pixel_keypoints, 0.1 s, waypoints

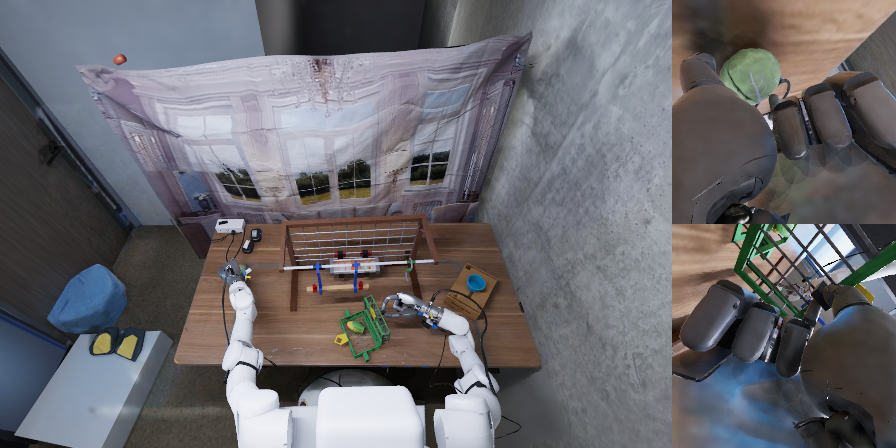R 189 345 1265, -87 49 3, 39 72 -58, 8, tips -44 -158 227, -45 -173 229, -17 -147 130, 6 -146 128, 25 -145 122. L -460 228 1531, -21 45 87, -75 -64 15, 73, tips -89 125 219, -90 211 218, -37 148 124, -17 150 124, 3 154 118. Camera 1346, -3 -63 -77

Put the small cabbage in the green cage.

R574609499547628497548634502t500500500i500500500r500500500l500500500 L402558502400566500408577504t505511501i505488502r500500500
